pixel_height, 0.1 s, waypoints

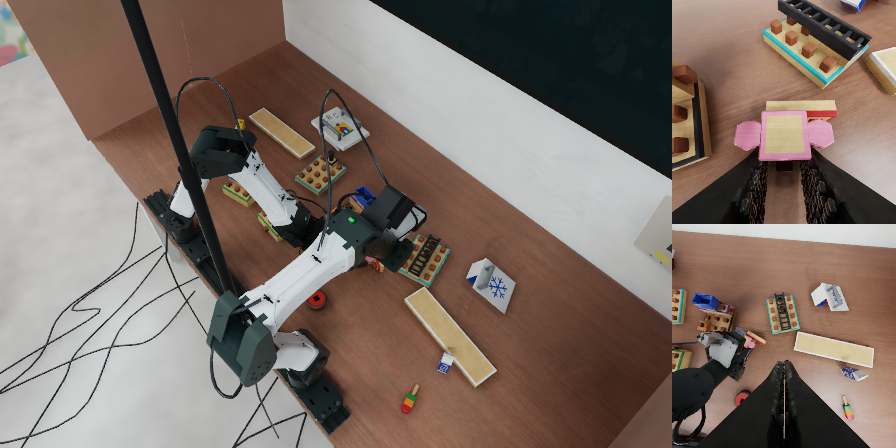R 130 835 540, 40 82 41, 71 0 -70, 0. L 68 1052 654, 68 71 18, 26 0 -96, 31. Camera 1070, 0 81 59, 100 0 0

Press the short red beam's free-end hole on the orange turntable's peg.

R396248235500500500500 L361248058500499500469
